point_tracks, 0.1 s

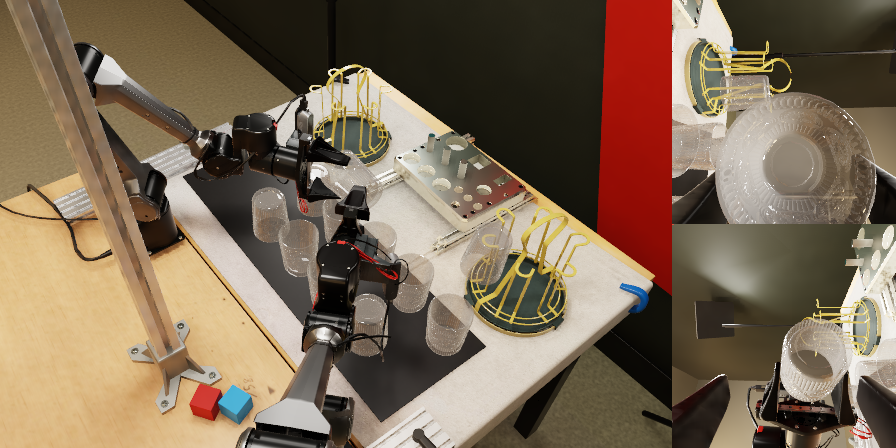R 37 -20 1003, 21 -73 65, 0 66 75, 90. L 10 -85 1093, 95 26 -18, 5 -68 -73, 76. Camera 969, 0 -68 -74
0: (343.2, 267.8, 0.925)
1: (358.8, 188.9, 0.961)
2: (357.1, 233.3, 1.044)
10: (280.6, 161.3, 1.115)
11: (343.1, 157.3, 1.057)
12: (340.3, 195.9, 1.128)

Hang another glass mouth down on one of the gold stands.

0: (343.1, 268.3, 0.927)
1: (358.6, 190.0, 0.966)
2: (357.1, 235.0, 1.047)
10: (281.0, 158.8, 1.109)
11: (342.6, 162.0, 1.063)
12: (342.1, 184.5, 1.104)
